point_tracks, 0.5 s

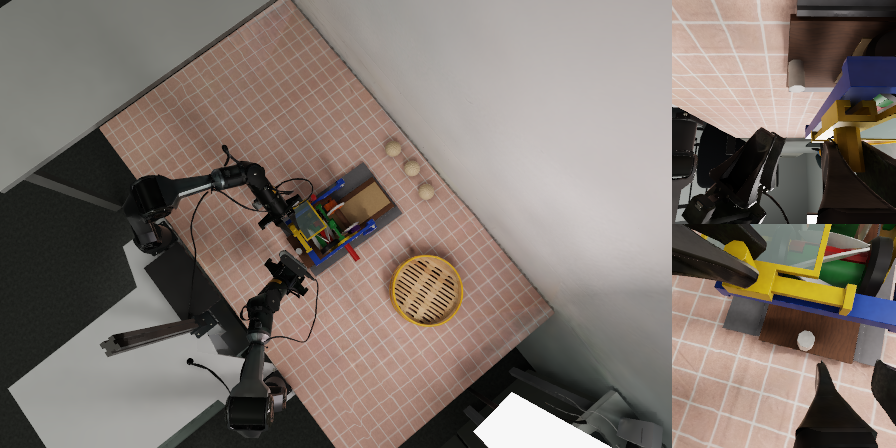R -120 126 1287, 28 -35 89, 78 63 0, 35. L -128 13 1278, 46 69 56, 80 -59 7, 16. Camera 1400, 0 -14 -99
0: (279.8, 285.2, 1.180)
1: (288.5, 260.3, 1.287)
2: (302.9, 271.8, 1.287)
10: (270.9, 199.1, 1.212)
11: (297.9, 224.8, 1.280)
12: (288.1, 232.0, 1.277)

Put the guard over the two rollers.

0: (279.8, 285.2, 1.180)
1: (288.6, 260.4, 1.287)
2: (302.8, 271.7, 1.287)
10: (272.1, 199.9, 1.211)
11: (296.8, 227.2, 1.278)
12: (291.3, 231.2, 1.277)
